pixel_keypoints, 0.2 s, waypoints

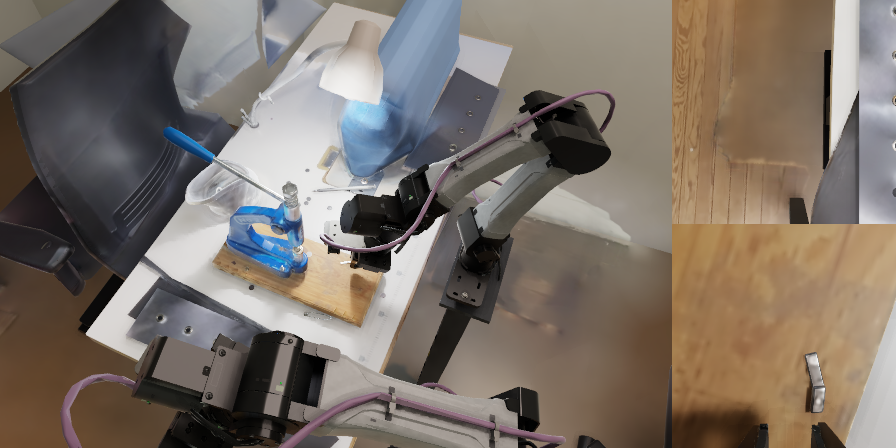R 40 73 1052, -40 43 81, 7 -86 50, 14. L -162 222 638, -45 34 82, 37 -77 52, 90. Camera 977, 0 -55 -83

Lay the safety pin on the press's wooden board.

R538548455522581479526561472 L396762500
